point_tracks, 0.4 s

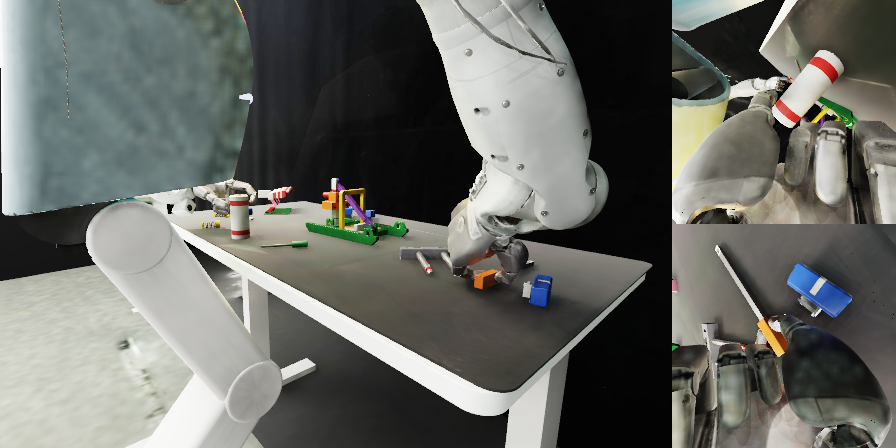R 248 85 556, 56 57 60, 65 15 -74, 12, tips -33 -86 198, -30 -102 197, -18 -75 101, 2 -78 93, 20 -85 82. L -244 -46 861, 56 61 -56, 77 -12 63, 59, tips -53 67 199, -53 137 199, -21 77 100, 0 79 94, 18 86 83. Camera 200, 0 -98 -19
0: (466.6, 236.1, 0.484)
1: (482.0, 275.1, 0.568)
2: (501.7, 280.4, 0.544)
3: (-0.033, -0.086, 0.198)
4: (-0.030, -0.102, 0.197)
5: (-0.018, -0.075, 0.101)
6: (0.002, -0.078, 0.093)
7: (0.020, -0.085, 0.082)
10: (219.0, 179.0, 0.928)
11: (251.7, 204.1, 0.886)
12: (221.5, 206.9, 0.836)
13: (-0.053, 0.067, 0.199)
14: (-0.053, 0.137, 0.199)
15: (-0.021, 0.077, 0.100)
16: (0.000, 0.079, 0.094)
17: (0.018, 0.086, 0.083)

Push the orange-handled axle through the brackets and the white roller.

0: (466.7, 236.1, 0.484)
1: (485.7, 276.2, 0.563)
2: (498.0, 279.5, 0.548)
6: (0.002, -0.078, 0.094)
10: (219.5, 181.6, 0.927)
11: (252.6, 206.8, 0.885)
12: (221.4, 209.8, 0.834)
13: (-0.053, 0.068, 0.199)
14: (-0.053, 0.136, 0.199)
